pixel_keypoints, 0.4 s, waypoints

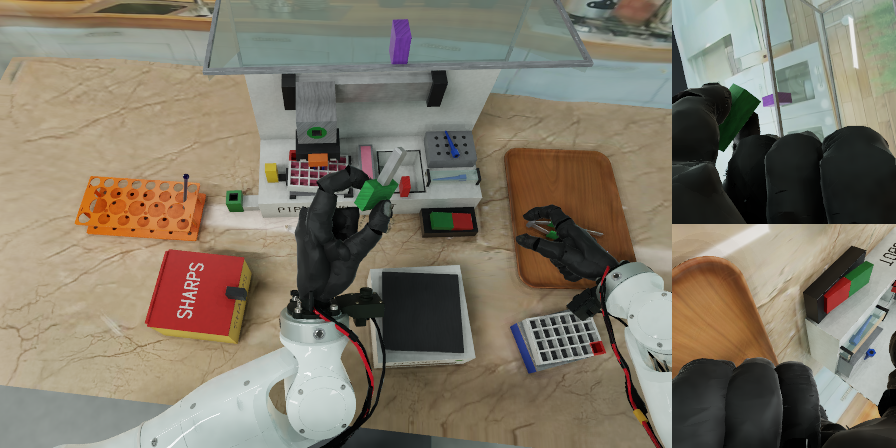R 323 29 761, -89 -10 45, -44 51 -74, 69, tips -53 -97 187, -34 -191 208, -24 -119 108, -11 -113 98, 0 -120 88. L 40 -32 465, 78 -52 -36, -45 -85 26, 9, tips -31 141 198, -27 153 189, -32 128 106, -16 126 95, -5 130 83. Camera 777, 1 -41 -91

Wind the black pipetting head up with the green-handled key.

R769538500691506498685546503t500500500i500500500 L450532567511419581520436576i500500500
